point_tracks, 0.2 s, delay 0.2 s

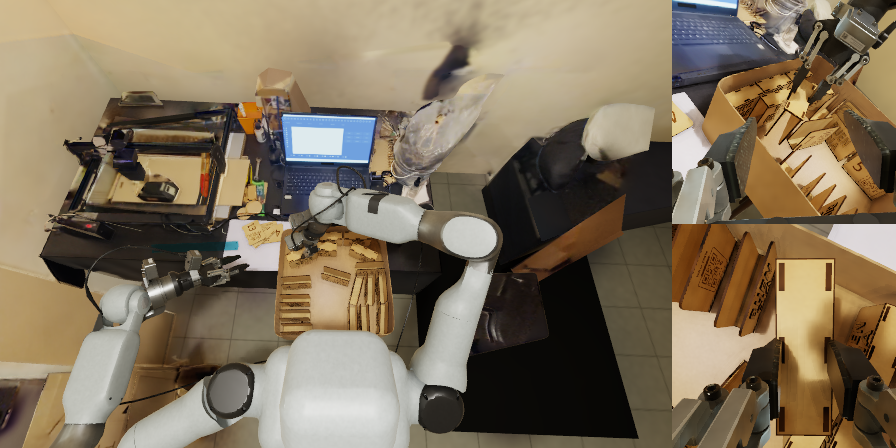R -114 99 1040, -29 49 82, -42 -84 35, 29. L -276 111 922, 80 -26 54, 60 32 -73, 56. Camera 1158, 2 -39 -92
0: (309.7, 237.3, 0.941)
1: (304.4, 260.3, 1.031)
2: (298.8, 247.5, 1.048)
10: (199.7, 275.9, 0.857)
11: (247.2, 267.2, 0.895)
12: (237.2, 256.6, 0.950)

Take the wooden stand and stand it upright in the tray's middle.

0: (309.6, 234.8, 0.926)
1: (303.5, 257.0, 1.018)
2: (299.0, 246.4, 1.032)
10: (201.2, 275.0, 0.851)
11: (248.8, 266.4, 0.888)
12: (239.1, 255.8, 0.944)
